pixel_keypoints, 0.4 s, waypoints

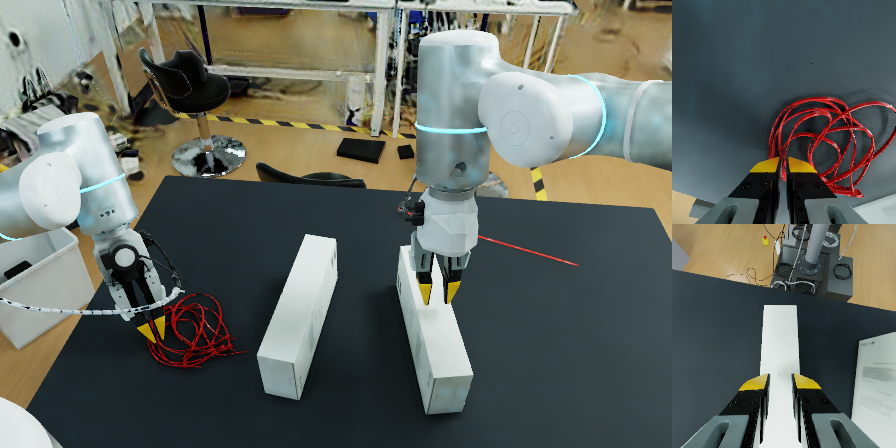R 163 119 830, 4 93 37, -100 6 -6, 25. L -322 200 921, 25 92 30, 84 -36 40, 4. Camera 792, 0 -74 -67

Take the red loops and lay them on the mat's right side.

R603505498612606499587608500 L291533487322626459312632465
